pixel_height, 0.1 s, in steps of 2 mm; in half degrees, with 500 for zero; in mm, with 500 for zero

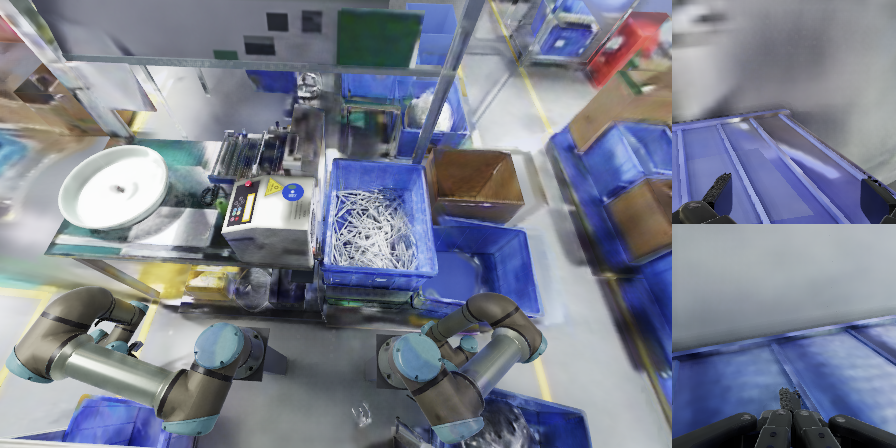R 661 1657 10, 21 84 -51, 91 -35 -20, 0. L -817 1489 28, 38 81 -45, 89 -45 -7, 88. Camera 1798, 1 88 48, 100 -1 0

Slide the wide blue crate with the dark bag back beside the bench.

R467389070499499502500 L148380155500500500499
